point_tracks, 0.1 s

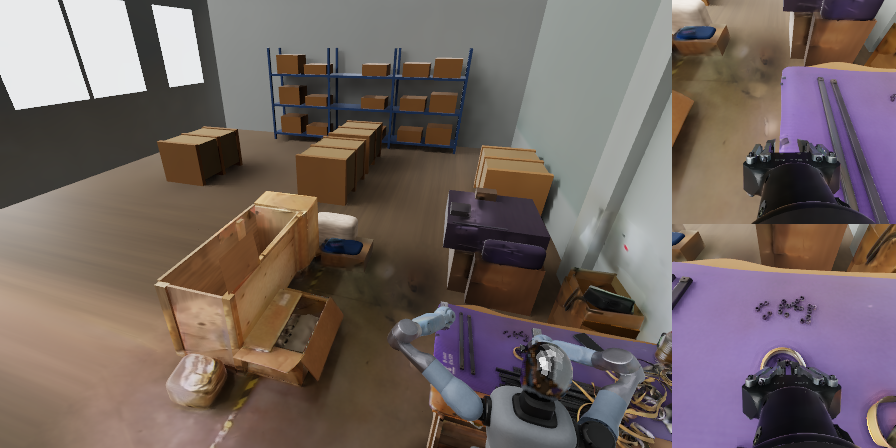R 1074 737 1922, 13 47 87, 97 10 -20, 10. L 603 602 1944, 18 46 87, 95 14 -27, 42. Camera 1565, 0 -88 -47
0: (530.2, 349.0, 1.817)
1: (519.6, 351.4, 1.925)
2: (525.2, 352.3, 1.919)
10: (441.4, 323.0, 1.840)
11: (445.1, 328.4, 1.936)
12: (434.1, 326.1, 1.953)

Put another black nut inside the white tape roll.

0: (530.0, 348.0, 1.818)
1: (520.2, 350.3, 1.926)
2: (524.0, 350.9, 1.922)
10: (441.4, 323.0, 1.840)
11: (445.1, 328.5, 1.936)
12: (434.0, 326.1, 1.953)
